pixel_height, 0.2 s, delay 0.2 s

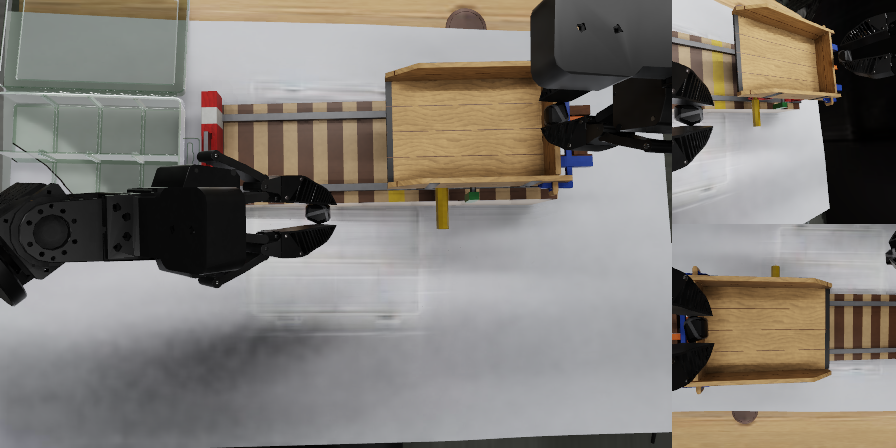R 236 468 127, -13 99 2, -2 -2 100, 22. L 32 523 43, 81 59 8, 1 13 -99, 17. Camera 699, 9 99 7, 100 -9 0

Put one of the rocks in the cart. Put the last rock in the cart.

R537116208498500501478 L344177204491499501483
